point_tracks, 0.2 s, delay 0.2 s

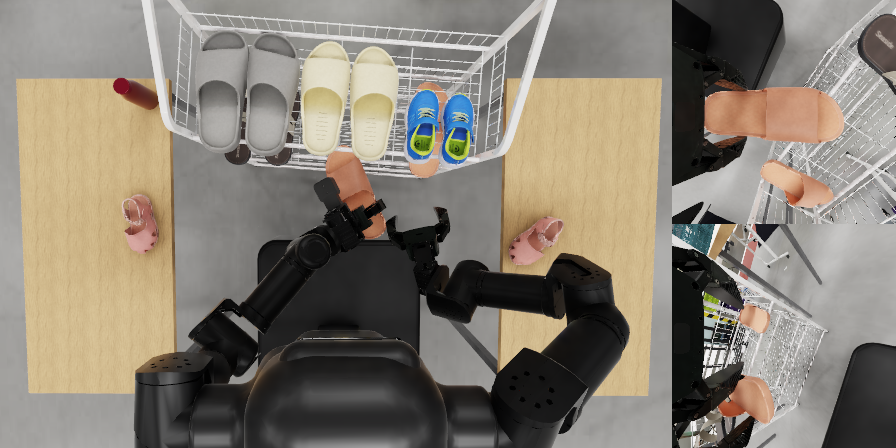R 208 -44 1251, 0 -66 75, -96 21 19, 95. L 79 -35 1299, 27 -21 94, 83 -45 -34, 82. Camera 1109, -1 6 -100
0: (420.4, 238.4, 1.161)
1: (435.9, 202.5, 1.240)
2: (393.1, 212.0, 1.262)
10: (354.8, 220.1, 1.186)
11: (380.6, 202.6, 1.282)
12: (349.2, 219.4, 1.316)

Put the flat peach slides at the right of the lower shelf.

0: (403.2, 256.2, 1.165)
1: (417.2, 216.5, 1.239)
2: (376.2, 230.3, 1.267)
10: (354.8, 220.2, 1.186)
11: (378.8, 203.6, 1.284)
12: (350.9, 218.5, 1.314)
